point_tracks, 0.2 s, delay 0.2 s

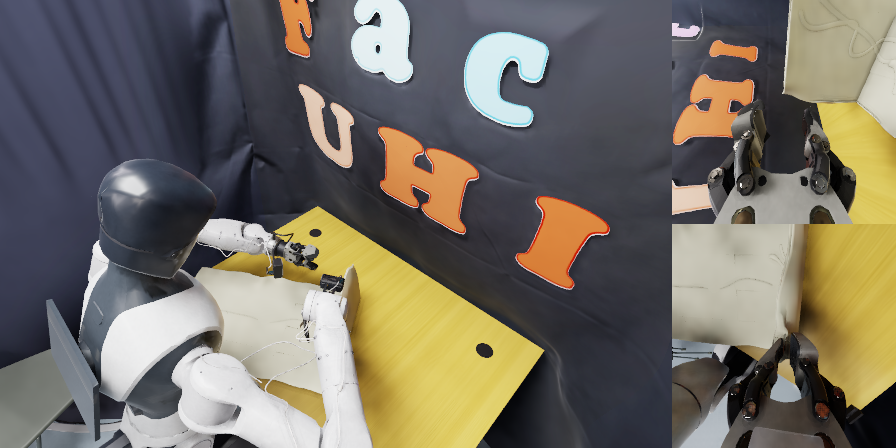R -14 299 1227, 5 35 93, 98 18 -11, 9. L -75 131 1430, 91 31 -26, -6 75 66, 48. Camera 1264, -1 -77 -64
0: (328.8, 317.1, 1.115)
1: (326.6, 321.6, 1.229)
2: (336.0, 323.6, 1.225)
10: (284.9, 250.0, 1.462)
11: (314.6, 267.5, 1.452)
12: (315.2, 254.3, 1.408)

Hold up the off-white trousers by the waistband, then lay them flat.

0: (325.5, 316.9, 1.114)
1: (324.4, 321.0, 1.228)
2: (330.8, 322.4, 1.226)
10: (285.0, 250.0, 1.462)
11: (314.7, 267.6, 1.452)
12: (315.2, 254.3, 1.408)
